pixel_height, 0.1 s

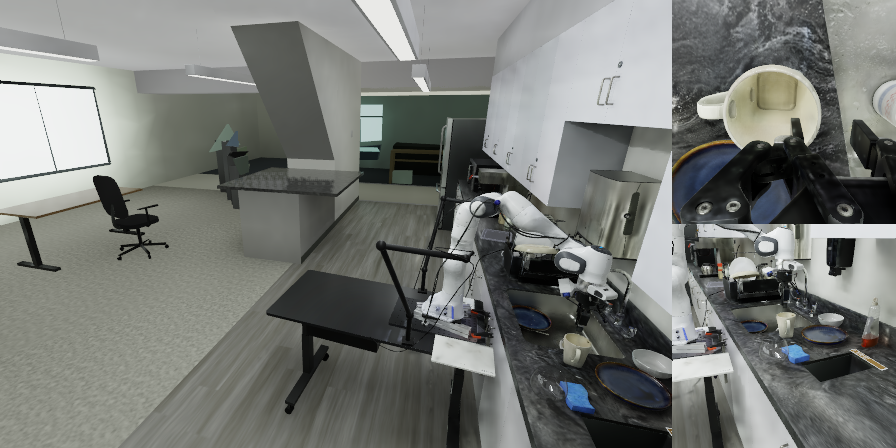R 1009 845 1183, -1 100 0, 52 1 86, 43. Camera 1137, 0 32 95, 100 0 0

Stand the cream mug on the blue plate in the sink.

R576334248499500499501
